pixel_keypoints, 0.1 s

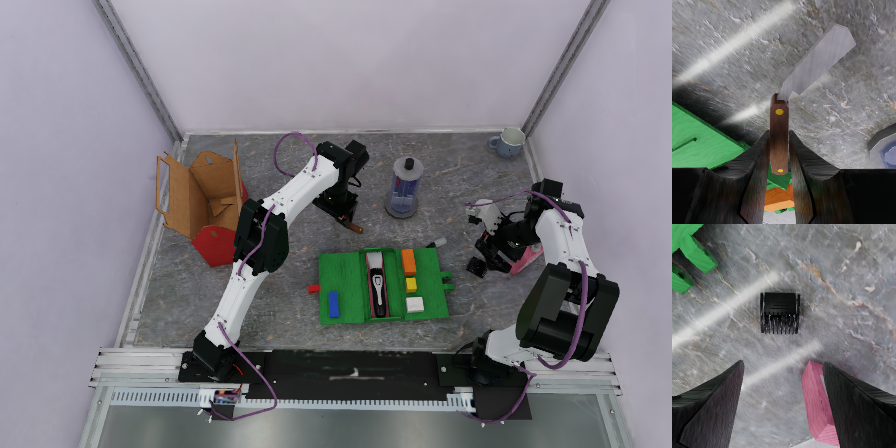R 392 77 949, -31 26 91, 57 -72 40, 65. L 25 -6 1048, -3 48 88, 55 -72 41, 14. Camera 970, -4 -50 -87

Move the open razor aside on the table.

R694531500649568498665525502 L517463504512493502510501507
